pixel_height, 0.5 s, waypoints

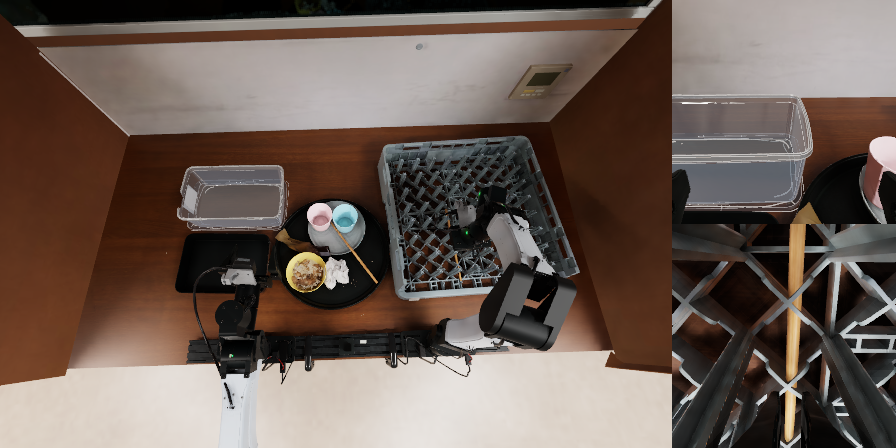R 363 835 254, -1 100 6, 100 0 7, 12. L -215 709 200, 4 5 100, 100 -1 -4, 96. Camera 895, -1 93 36, 100 1 0

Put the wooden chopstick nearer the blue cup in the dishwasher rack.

R467234125501500500503
